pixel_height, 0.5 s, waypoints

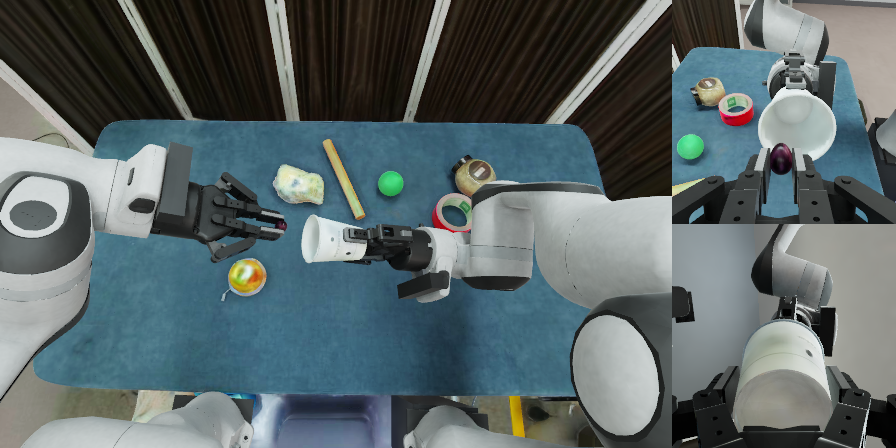R 9 549 181, -90 -44 -4, 44 -90 4, 60. L -98 499 192, 84 54 2, 6 -5 -100, 16. Camera 871, 0 93 36, 100 0 0

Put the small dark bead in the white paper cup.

R338240327501504508499 L266227387505504496490
